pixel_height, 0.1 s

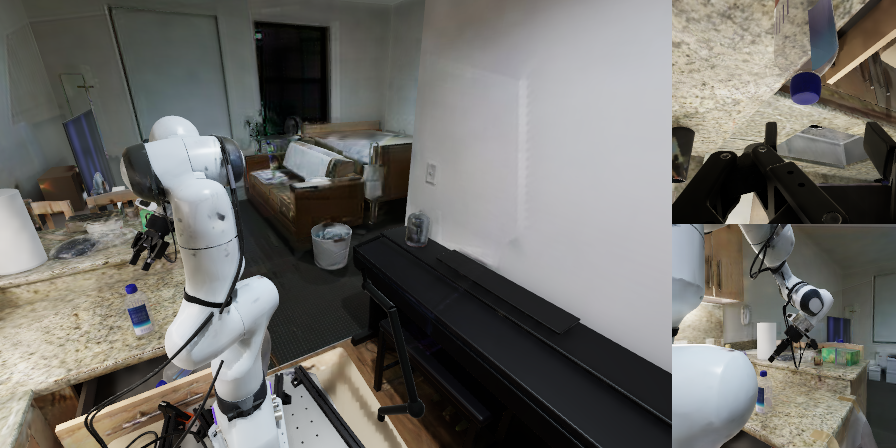R -620 520 836, -35 74 -57, 85 0 -52, 66. Camera 757, 0 41 91, 100 0 0

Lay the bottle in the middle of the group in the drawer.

R138269228500500500499
